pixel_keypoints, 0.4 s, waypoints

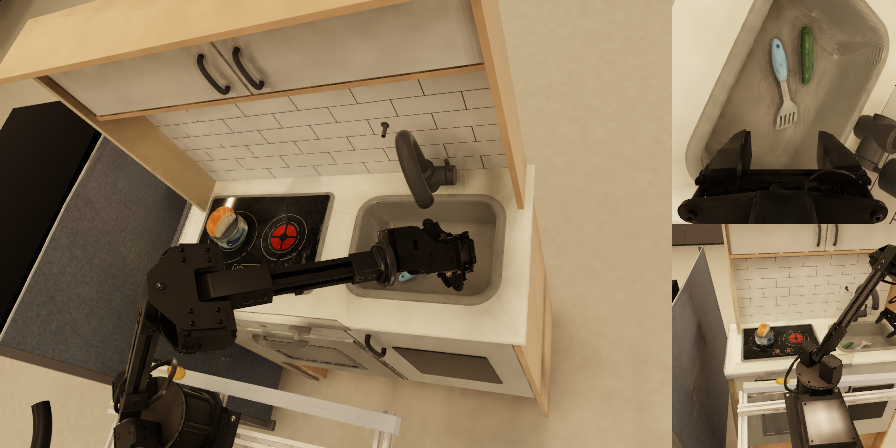R 148 42 711, 19 6 98, -42 -90 13, 51. Camera 767, -40 -46 -80

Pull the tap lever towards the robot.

R631513522624517534619440495
